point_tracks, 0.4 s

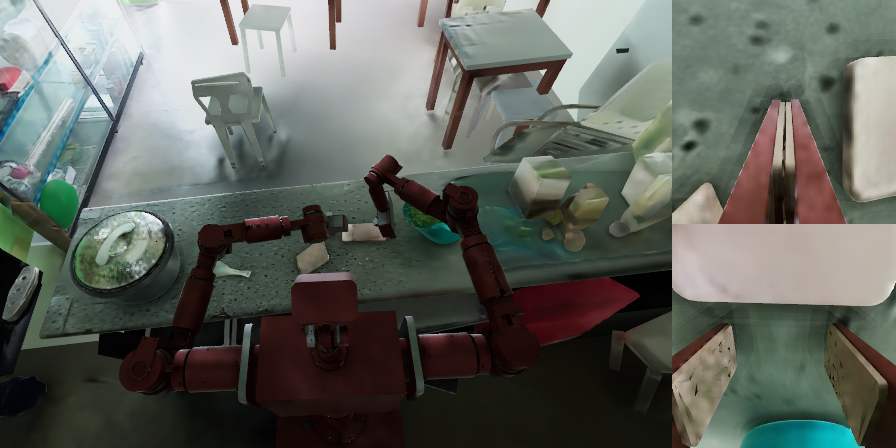R 204 21 1301, 33 53 78, 2 -83 56, 42. L -13 27 1306, 21 23 95, 98 -8 -19, 0. Camera 1124, -2 -55 -84
0: (384.7, 211.5, 1.207)
1: (392.4, 237.1, 1.284)
2: (391.3, 222.7, 1.318)
10: (324.8, 223.9, 1.192)
11: (335.2, 231.2, 1.304)
12: (329.8, 231.6, 1.308)

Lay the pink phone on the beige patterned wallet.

0: (386.7, 210.9, 1.206)
1: (390.8, 236.8, 1.286)
2: (389.9, 222.8, 1.319)
10: (327.6, 223.7, 1.191)
11: (337.6, 230.8, 1.303)
12: (332.2, 231.2, 1.307)
